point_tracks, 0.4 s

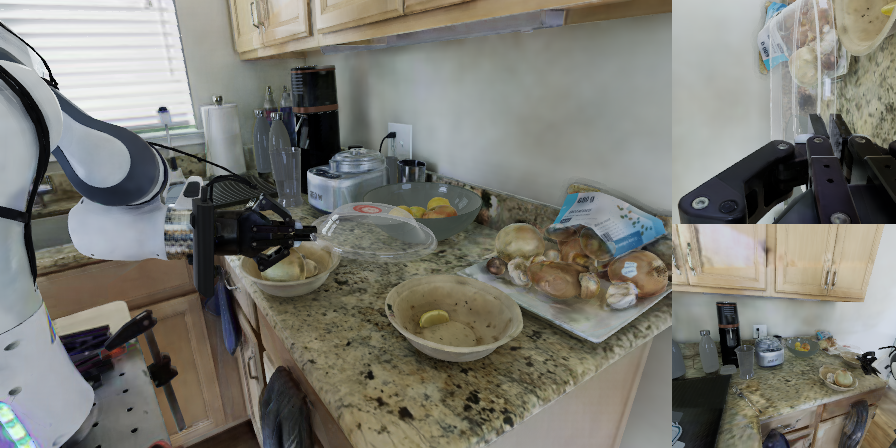R -46 15 648, 97 1 22, -8 94 32, 9. Camera 412, -5 -93 -37
0: (235.0, 233.0, 0.621)
1: (309.4, 225.0, 0.643)
2: (308.3, 241.3, 0.653)

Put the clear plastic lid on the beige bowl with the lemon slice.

0: (264.8, 244.5, 0.599)
1: (341.3, 239.2, 0.616)
2: (340.4, 250.6, 0.623)
